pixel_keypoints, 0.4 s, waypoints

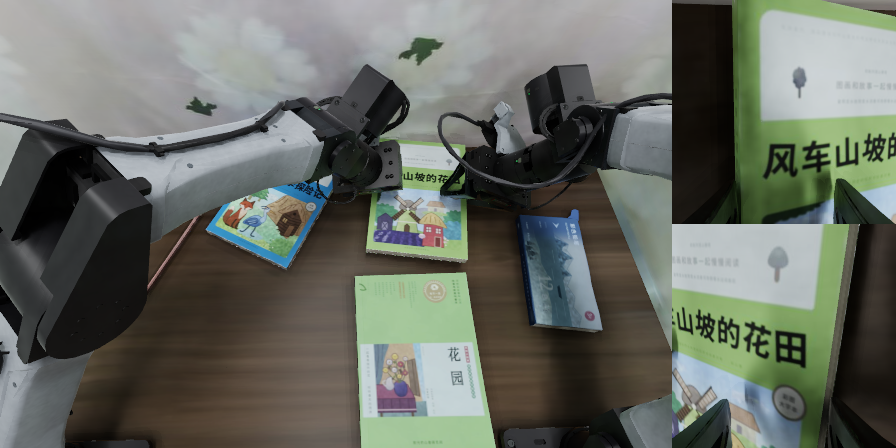R 197 -49 600, -48 19 86, 87 24 43, 50. L 78 -72 620, 44 10 89, 90 -10 -43, 48. Camera 565, 1 -45 -89

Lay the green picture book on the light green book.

R682397432591425430620443440 L517393413574422414536431423
